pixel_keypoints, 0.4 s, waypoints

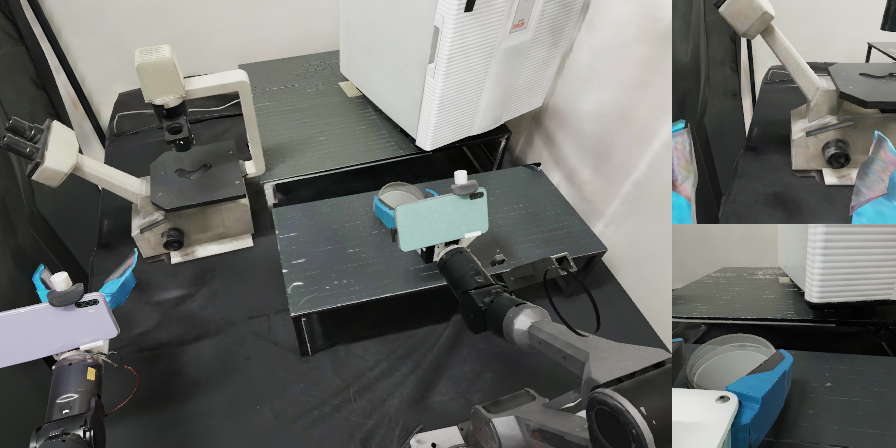R 131 -47 839, -24 -59 77, 97 -19 16, 91. L -405 59 719, -28 -66 70, 96 -22 18, 109. Camera 776, -1 -66 -75

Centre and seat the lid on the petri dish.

R589512509539463509590450507 L244636490292533488210561487
